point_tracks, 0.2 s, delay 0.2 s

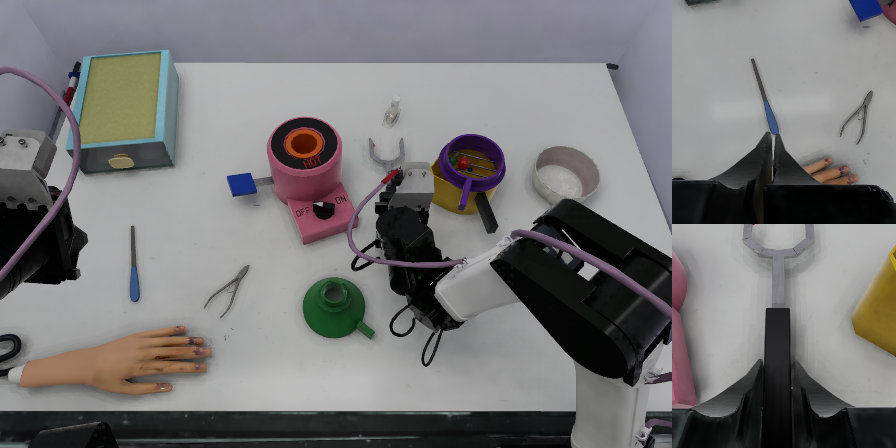R 97 -24 828, -3 -67 74, 100 -1 3, 18. L -307 13 577, 5 -42 90, 100 7 -3, 0. Camera 727, 1 -51 -86
0: (402.1, 261.2, 0.739)
1: (381.9, 210.0, 0.828)
2: (404.1, 209.8, 0.829)
10: (10.3, 290.4, 0.468)
11: (85.4, 235.5, 0.576)
12: (68.8, 234.3, 0.577)

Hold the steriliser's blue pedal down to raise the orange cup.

0: (403.3, 265.2, 0.742)
1: (390.0, 214.2, 0.832)
2: (401.7, 214.1, 0.832)
10: (10.4, 290.3, 0.468)
11: (85.5, 235.4, 0.576)
12: (68.9, 234.2, 0.577)
